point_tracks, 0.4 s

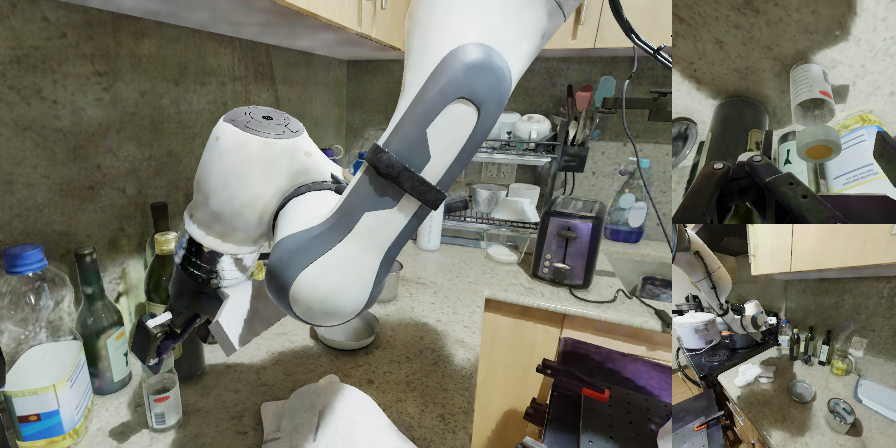R -207 167 536, -42 76 49, -52 24 -82, 75. Camera 471, 2 -95 -31
0: (202.7, 288.5, 0.477)
1: (207.3, 334.2, 0.575)
2: (146.8, 370.3, 0.497)

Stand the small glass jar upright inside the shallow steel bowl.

0: (197.2, 291.0, 0.474)
1: (204.1, 334.2, 0.574)
2: (142.4, 371.9, 0.497)
